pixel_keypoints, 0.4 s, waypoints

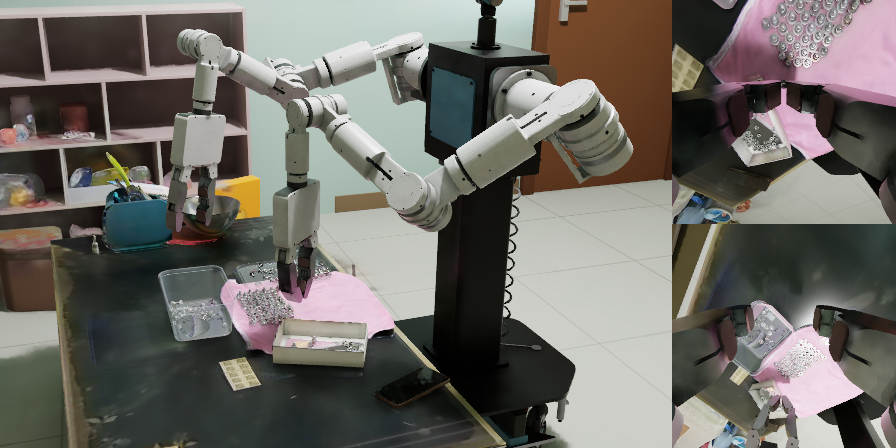R -377 -2 2023, -15 96 23, 51 -12 85, 101. L -93 178 1884, -2 94 33, 47 -28 83, 15. Camera 887, 0 -94 -34

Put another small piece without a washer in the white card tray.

R359431500338503500369495500 L462542498464608497459614500
